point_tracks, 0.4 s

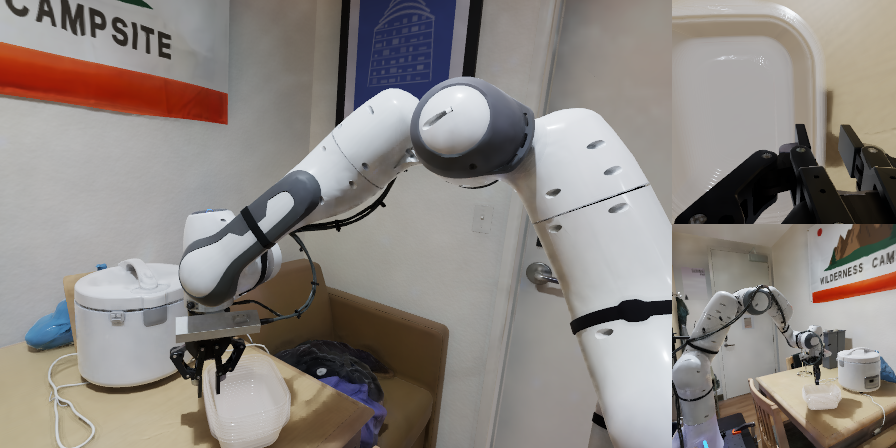R -246 316 681, -6 99 14, -91 0 -41, 28. Camera 548, 7 -98 -17
0: (209.2, 328.9, 0.665)
1: (221.7, 385.3, 0.691)
2: (195.3, 390.2, 0.671)

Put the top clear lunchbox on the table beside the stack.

0: (210.5, 328.5, 0.668)
1: (222.9, 383.2, 0.699)
2: (196.8, 388.5, 0.678)
